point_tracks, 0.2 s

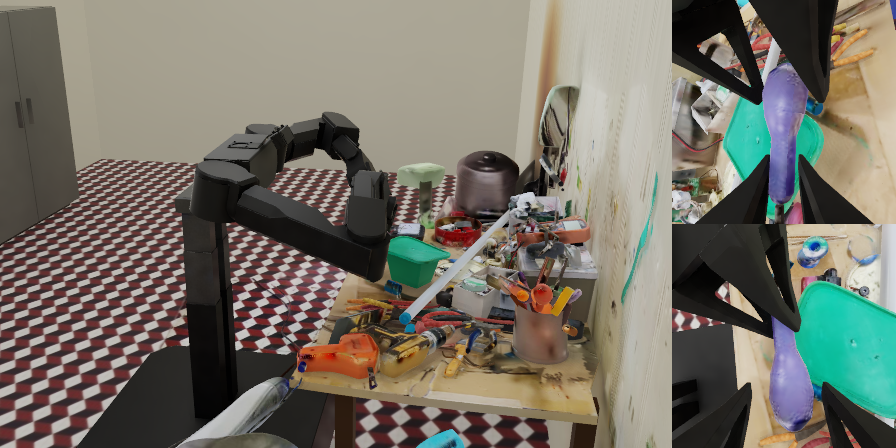R 111 7 1872, 16 63 76, 95 11 -30, 55. L 125 -2 1932, 32 82 -47, -82 49 30, 21. Base. Camera 818, 0 -94 -34
0: (372.7, 196.5, 1.781)
1: (364.5, 225.2, 1.883)
2: (392.4, 228.4, 1.861)
10: (366.9, 187.6, 1.988)
11: (375.8, 226.9, 1.938)
12: (388.7, 219.3, 1.925)
base: (0.000, 0.000, 0.000)

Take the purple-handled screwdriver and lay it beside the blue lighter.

0: (370.4, 193.1, 1.777)
1: (361.0, 221.7, 1.879)
2: (389.2, 225.3, 1.859)
10: (365.4, 187.1, 1.996)
11: (376.5, 224.6, 1.943)
12: (382.7, 221.0, 1.936)
base: (0.000, 0.000, -0.002)
